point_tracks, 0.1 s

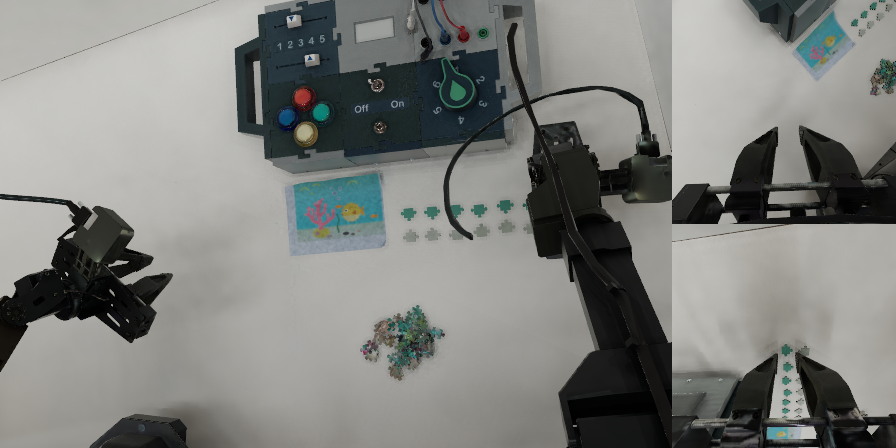R 273 -31 795, 29 8 95, 6 99 -10, 23. L -235 62 824, 49 -17 85, 73 61 -30, 30. Camera 859, -29 -7 -95
0: (559.2, 185.9, 0.681)
1: (553.6, 182.3, 0.798)
2: (556.9, 216.5, 0.793)
10: (75.7, 296.9, 0.721)
11: (166.3, 284.0, 0.816)
12: (141.3, 259.6, 0.831)

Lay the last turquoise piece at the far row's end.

0: (553.9, 186.4, 0.660)
1: (547.8, 166.7, 0.779)
2: (553.6, 233.9, 0.771)
10: (75.6, 296.9, 0.721)
11: (166.3, 284.1, 0.816)
12: (141.3, 259.7, 0.831)
